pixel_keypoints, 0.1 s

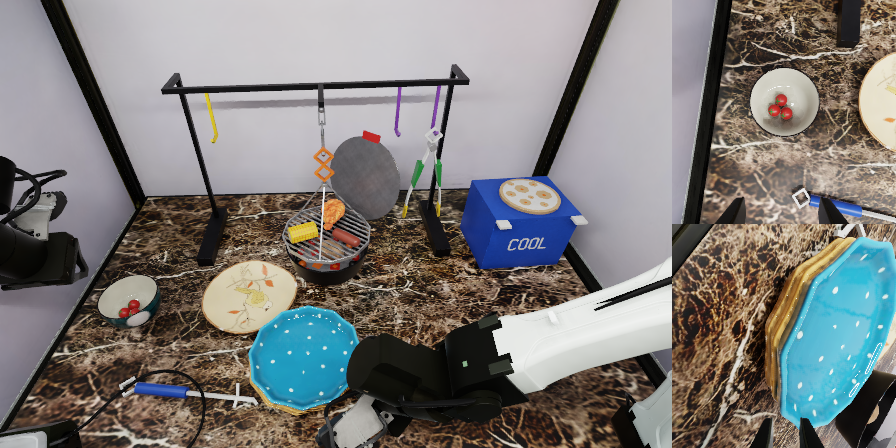R 34 252 588, -45 31 84, -57 -82 0, 17. L -414 74 584, -4 34 94, 99 -9 7, 43. Camera 659, -2 -76 -65

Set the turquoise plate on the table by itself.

R567746509527757506513723505 L173541500256569500210575500
